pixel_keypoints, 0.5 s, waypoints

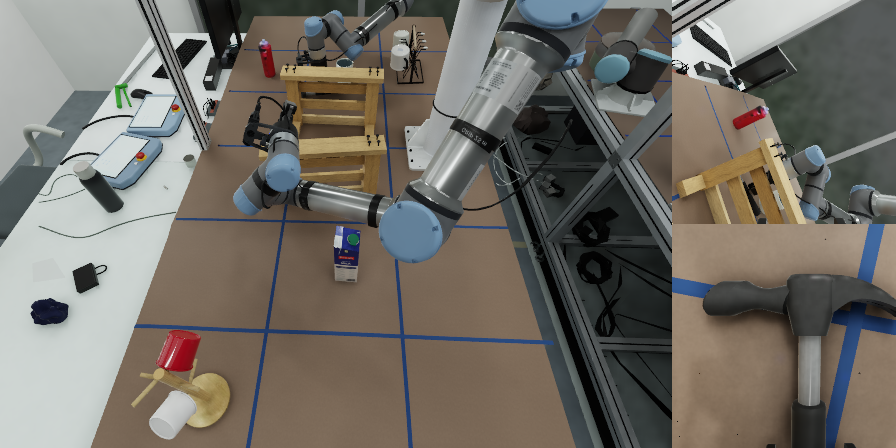R -65 -656 1686, 10 56 82, -15 -81 57, 50. L -149 -316 990, -10 -68 73, 40 -70 -59, 50. Camera 1011, -1 -58 -81

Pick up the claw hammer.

R483270506488307513487301499 L448367500453318497445354502
